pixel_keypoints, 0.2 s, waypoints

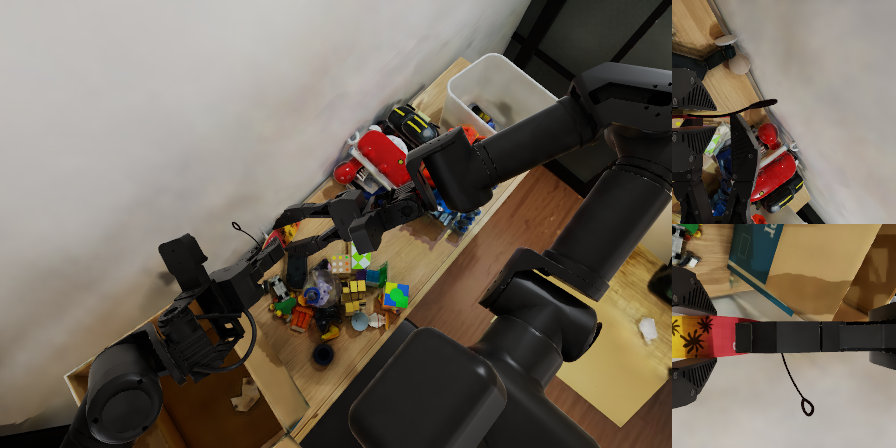R -100 23 748, -88 27 39, -39 -88 -26, 41. L -119 42 706, 27 -39 88, 88 -26 -39, 14. Camera 966, 0 -36 -93

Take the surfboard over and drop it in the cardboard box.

R503492500454530497445504504 L404584500440532504431536496
